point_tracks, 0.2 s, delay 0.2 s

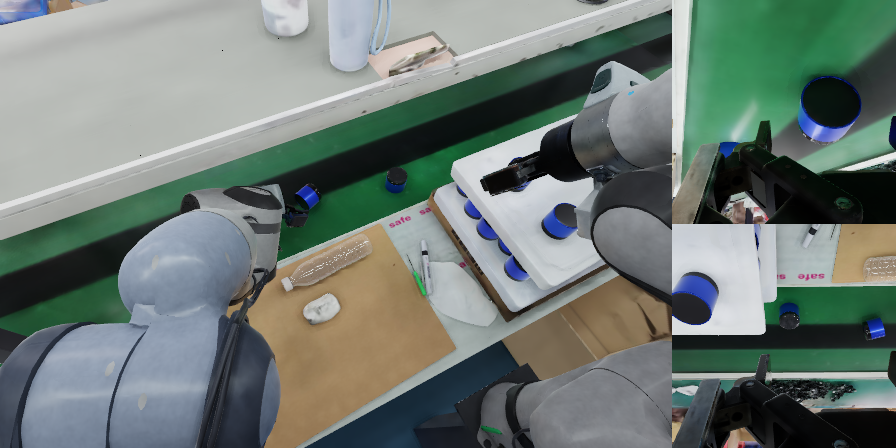R 277 -79 586, -20 9 98, -89 39 -22, 88. L -110 -51 944, 44 -9 90, -78 -54 32, 88. Camera 852, 0 -50 -87
0: (565.9, 154.5, 0.469)
1: (531.1, 163.7, 0.598)
2: (478.7, 187.5, 0.574)
10: (266.4, 206.8, 0.836)
11: (279.3, 194.1, 0.961)
12: (309.7, 215.6, 0.926)

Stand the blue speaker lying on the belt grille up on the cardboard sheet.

10: (268.4, 199.3, 0.861)
11: (283.3, 186.9, 0.984)
12: (311.4, 209.3, 0.947)
